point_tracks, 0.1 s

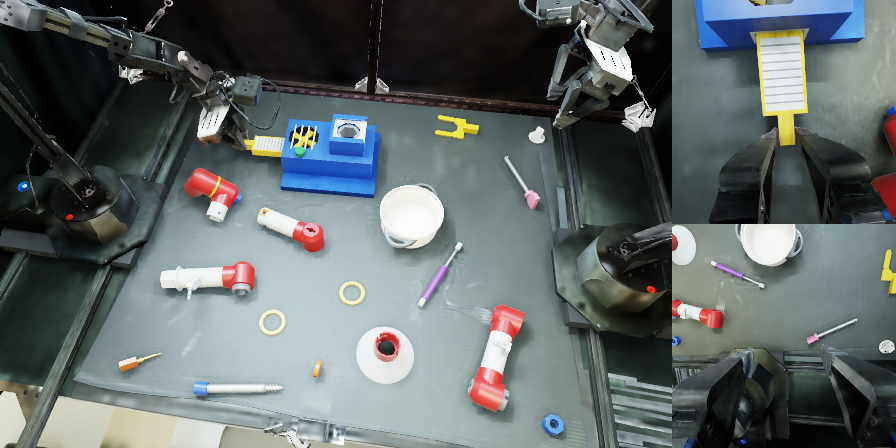R 330 -175 701, -34 58 74, 19 -73 66, 63. L -195 -173 990, 43 53 73, -13 84 -53, 13. Camera 777, -2 -54 -84
0: (619.9, 36.2, 0.612)
1: (560.4, 123.1, 0.673)
2: (553.7, 91.9, 0.728)
10: (207.6, 101.1, 0.902)
11: (241.5, 148.0, 0.981)
12: (245.2, 136.2, 0.999)

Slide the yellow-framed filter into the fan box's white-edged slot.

0: (619.9, 36.3, 0.612)
1: (560.4, 123.1, 0.673)
2: (553.7, 91.9, 0.728)
10: (209.5, 101.3, 0.902)
11: (243.9, 145.8, 0.985)
12: (246.1, 138.7, 0.995)
